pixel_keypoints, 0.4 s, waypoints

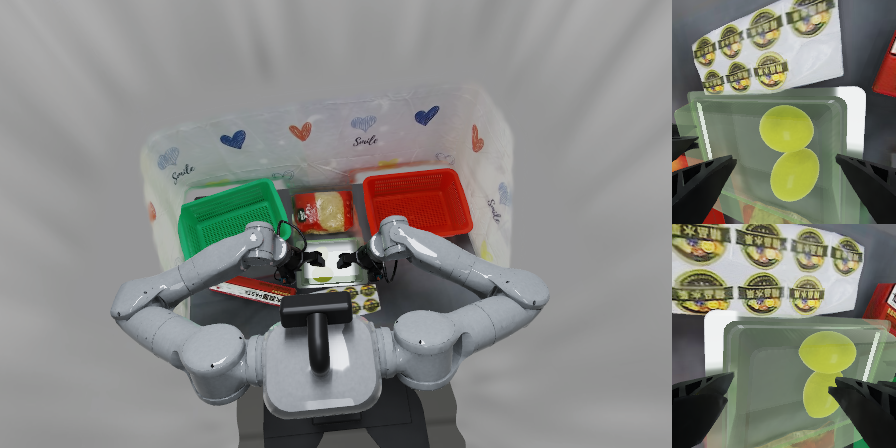R 50 130 1173, -43 39 81, -90 -6 -44, 79. L -79 134 1168, 47 33 82, -88 20 42, 79. Camera 1195, -2 -46 -89

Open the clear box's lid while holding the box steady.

R533523495526553485501548490 L453529495464558486487548491
